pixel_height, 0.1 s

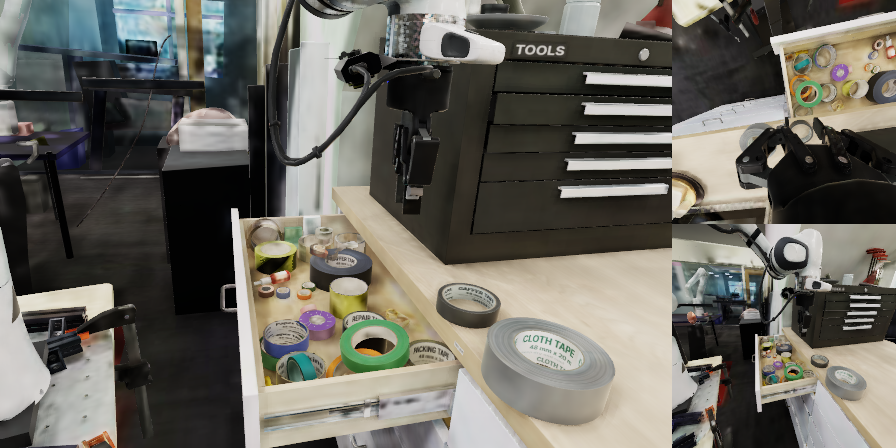R 100 169 550, 1 100 -2, -5 2 100, 45. Camera 355, 2 35 94, 100 -5 0

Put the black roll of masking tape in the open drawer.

R439224155502515501495
